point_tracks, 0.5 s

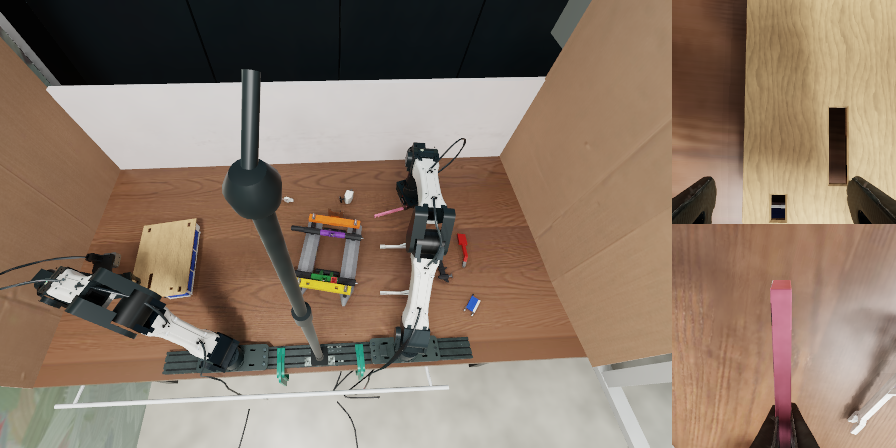R 244 -61 1089, 0 51 86, 31 82 -48, 6. L -639 180 959, 3 2 100, 99 -13 -3, 66. Camera 1010, 0 -52 -86
0: (414.0, 185.2, 0.985)
1: (404.9, 203.6, 1.095)
2: (408.0, 209.5, 1.082)
10: (95.6, 290.4, 0.840)
11: (140.5, 281.2, 0.958)
12: (113.0, 284.9, 0.961)

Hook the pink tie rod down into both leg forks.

0: (397.1, 182.1, 0.913)
1: (388.7, 202.7, 1.021)
2: (392.6, 207.0, 1.013)
10: (95.7, 290.5, 0.840)
11: (140.7, 281.2, 0.958)
12: (113.1, 284.9, 0.961)
